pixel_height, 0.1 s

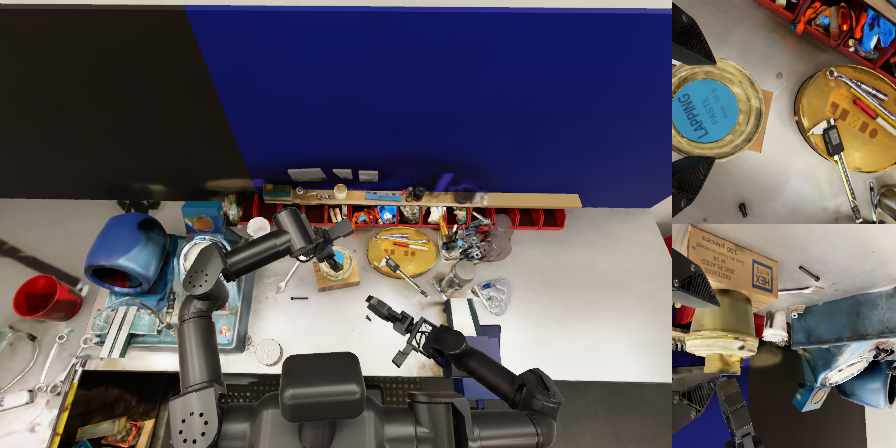R 110 1203 302, -79 17 58, -14 -99 10, 60. L -8 1165 455, 31 94 13, 40 0 -92, 82. Camera 1402, 0 89 45, 100 1 0

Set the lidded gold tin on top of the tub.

R369302199500500500501 L333256265503498496501
